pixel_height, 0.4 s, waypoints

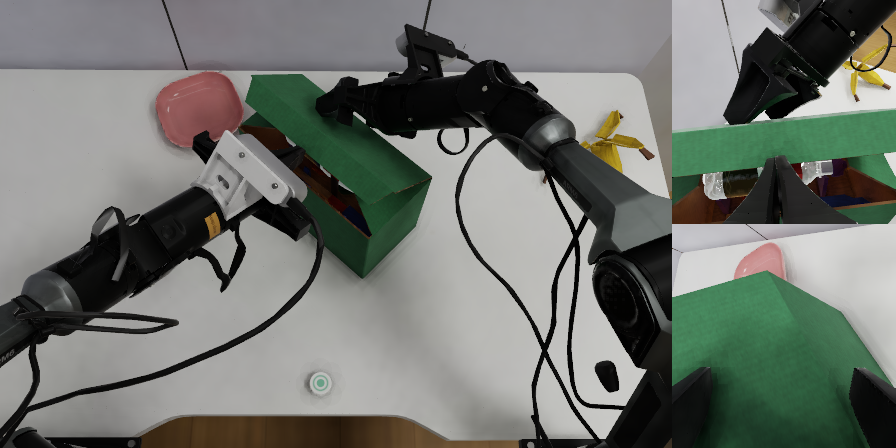R 25 665 442, -66 67 36, 75 63 21, 85. L -42 614 345, 63 37 68, 73 1 -68, 0. Camera 856, 1 92 39, 100 -1 0

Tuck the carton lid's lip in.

R349111191 L296157239499500500500
